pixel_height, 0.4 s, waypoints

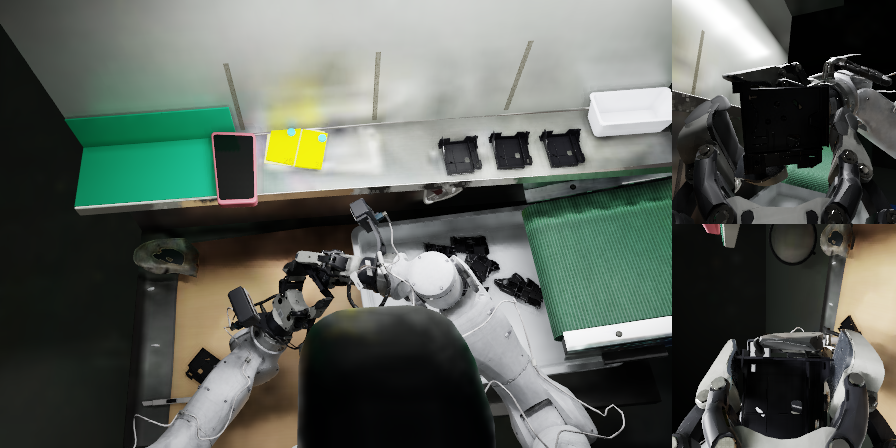R -73 992 447, -90 31 30, 35 93 9, 79. L -59 982 410, 54 -76 35, 43 -10 -89, 79. Camera 1315, -2 88 47, 100 2 0

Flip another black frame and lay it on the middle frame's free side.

R309263323500500500460 L316280333500500501520
